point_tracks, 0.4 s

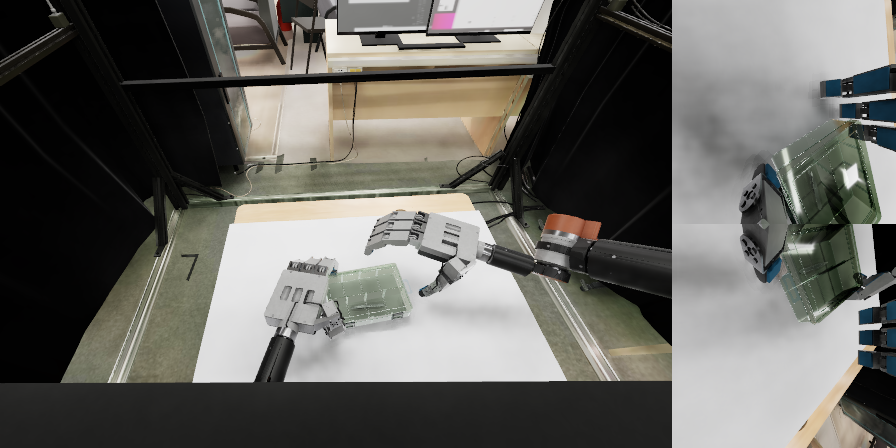R 187 120 729, -14 61 78, 56 70 -45, 133, tips -103 -35 149, -158 -193 132, -129 -211 130, -100 -229 128. L -22 209 699, 8 66 75, -31 -70 65, 102, tips -102 38 147, -145 186 137, -106 187 141, -54 161 135. Base. Head 0 50. Camera 701, -1 -64 -77
0: (428.9, 245.2, 0.636)
1: (390.8, 249.4, 0.764)
2: (432.1, 296.5, 0.695)
3: (-0.103, -0.035, 0.149)
4: (-0.158, -0.193, 0.132)
5: (-0.129, -0.211, 0.130)
6: (-0.100, -0.229, 0.128)
10: (321.1, 286.0, 0.609)
11: (319.8, 289.6, 0.738)
12: (334.8, 334.9, 0.659)
13: (-0.102, 0.038, 0.147)
14: (-0.145, 0.186, 0.137)
15: (-0.106, 0.187, 0.141)
16: (-0.054, 0.161, 0.135)
base: (0.000, 0.000, 0.000)
head: (0.000, 0.874)

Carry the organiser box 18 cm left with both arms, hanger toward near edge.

0: (424.0, 242.1, 0.653)
1: (385.3, 250.2, 0.774)
2: (428.1, 291.7, 0.712)
3: (-0.103, -0.039, 0.148)
4: (-0.154, -0.188, 0.135)
5: (-0.125, -0.205, 0.133)
6: (-0.096, -0.222, 0.131)
10: (321.0, 286.1, 0.609)
11: (320.2, 290.8, 0.736)
12: (334.2, 333.4, 0.662)
13: (-0.101, 0.038, 0.147)
16: (-0.054, 0.162, 0.136)
